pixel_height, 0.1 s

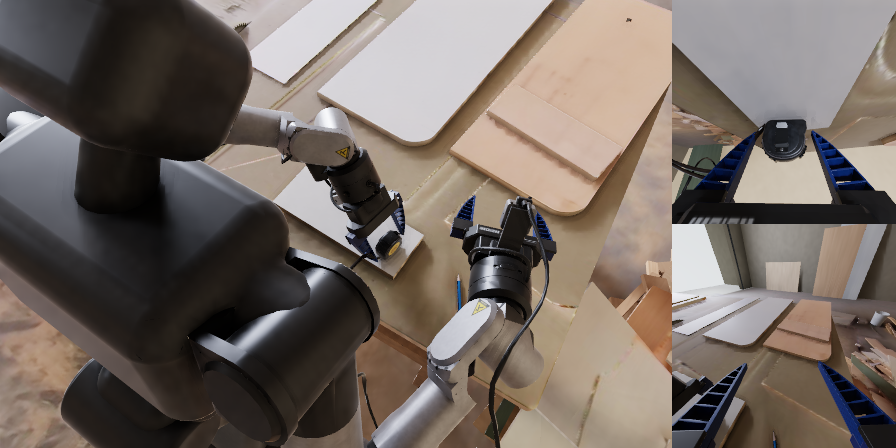R 288 728 456, 28 28 92, 96 0 -29, 102. L 104 910 489, 41 85 -33, 68 -5 73, 81. Camera 959, -1 86 51, 100 1 0

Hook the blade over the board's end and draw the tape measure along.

L388243048500500500501
